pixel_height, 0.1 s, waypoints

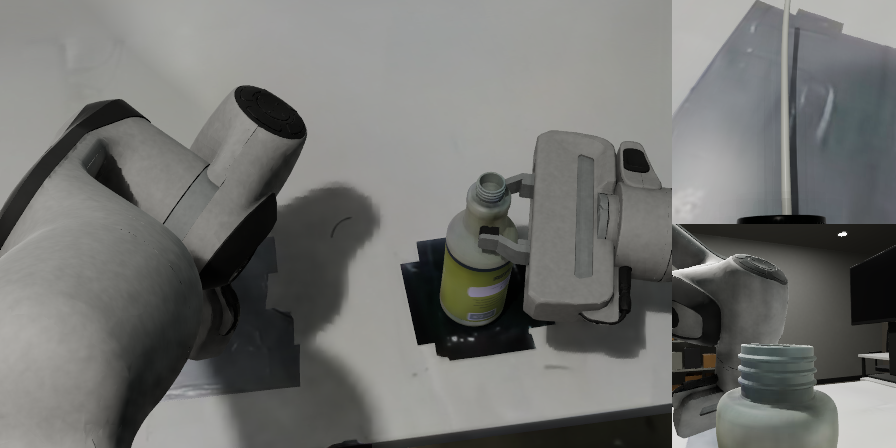R 124 700 494, -98 0 18, 18 2 98, 42. L -217 804 470, -50 85 -14, -42 -10 90, 33. Camera 856, -3 82 57, 100 4 0

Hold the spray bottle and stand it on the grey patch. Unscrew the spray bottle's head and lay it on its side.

R493211157503500500490 L163296037500502503490
